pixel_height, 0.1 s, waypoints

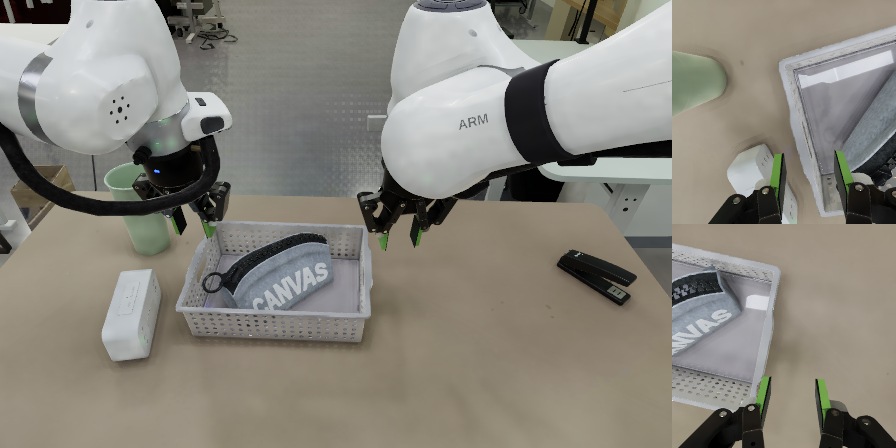R 103 435 512, -1 99 15, 99 -1 17, 41. L -211 443 541, 3 99 14, 98 0 -18, 42. Camera 581, 1 62 78, 100 -2 0

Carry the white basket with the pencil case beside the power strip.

R387242141493512500501 L196229134492492501499
